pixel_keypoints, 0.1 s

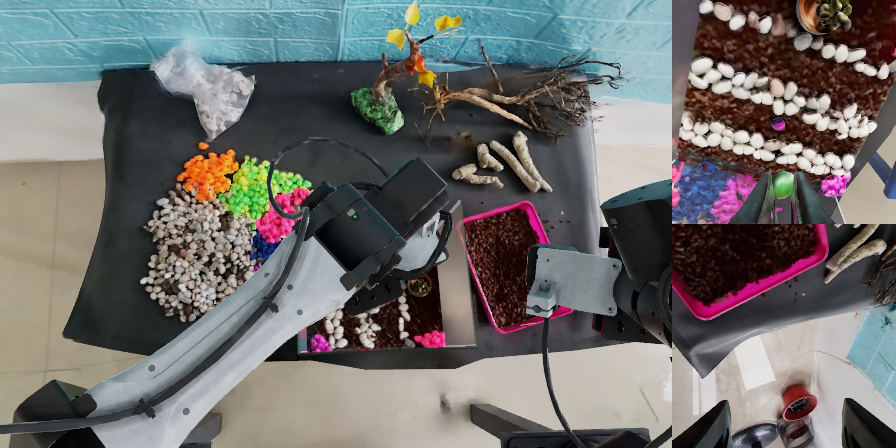R 300 48 511, 22 -12 97, 1 -99 -12, 56. L 35 67 613, 11 25 96, 37 89 -27, 11. Camera 729, 1 -24 -97

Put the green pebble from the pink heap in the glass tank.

R825610500772619501778511500 L524564531538589529529561525
